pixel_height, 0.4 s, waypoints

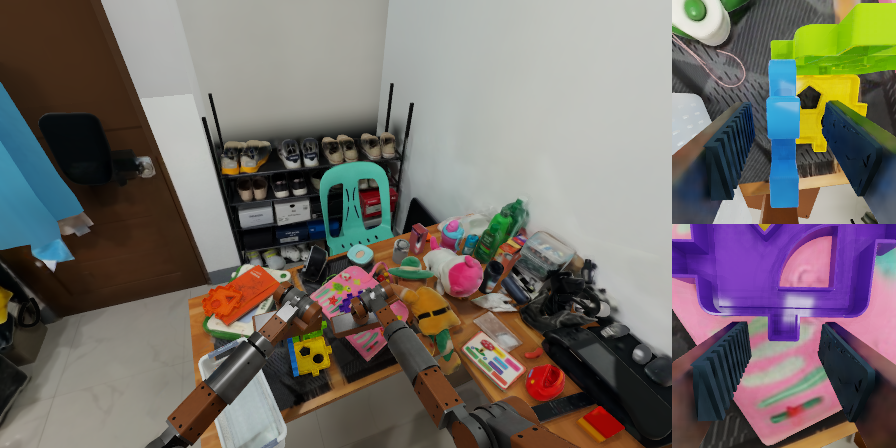R 90 865 516, 13 92 38, 96 -20 18, 43. L -117 810 448, -5 98 19, 96 0 28, 44. Base. Camera 920, 1 66 75, 100 -1 0

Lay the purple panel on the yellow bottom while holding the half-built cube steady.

R364327055500500500480 L290339108500499500480 B500500500
